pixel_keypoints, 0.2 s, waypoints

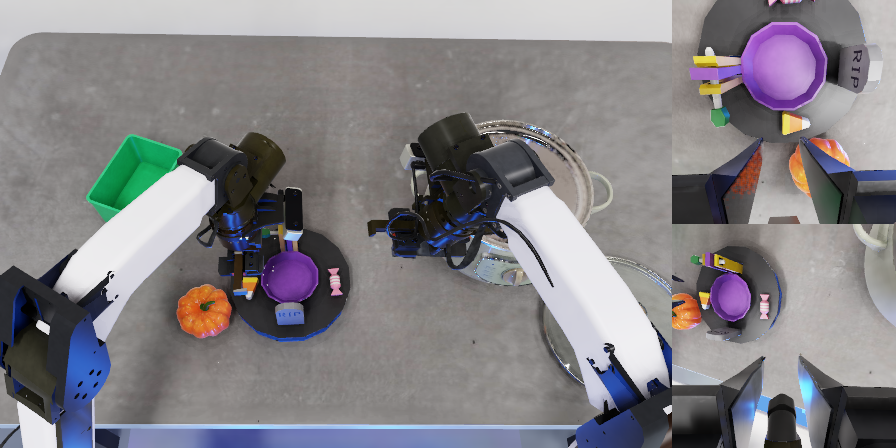R 91 34 787, -33 36 87, 94 3 34, 27. L -128 50 884, 2 47 88, 5 88 -47, 31. Camera 904, 1 -48 -88

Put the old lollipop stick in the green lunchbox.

R616488500 L386438491414525490415483489
